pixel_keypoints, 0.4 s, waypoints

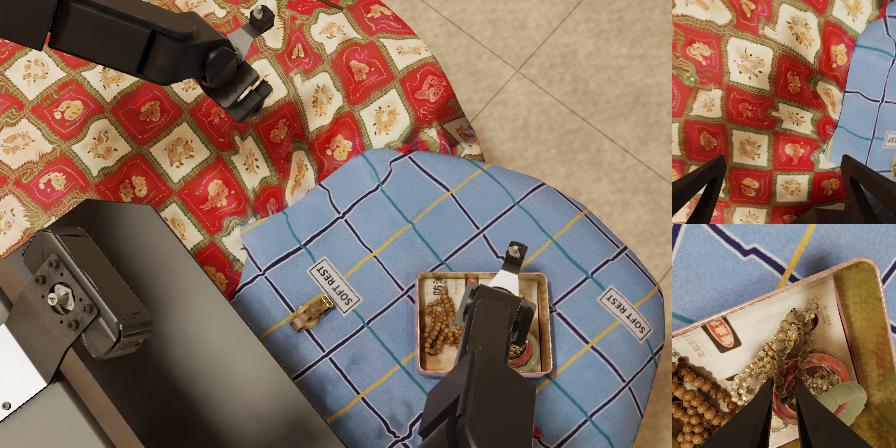R 244 141 1264, 20 15 97, 92 31 -24, 17. L -148 -193 1202, 14 18 97, 73 65 -23, 89. Camera 1285, 0 -32 -95

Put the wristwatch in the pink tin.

R632611468617620471643638471 L375255500426338500372266500
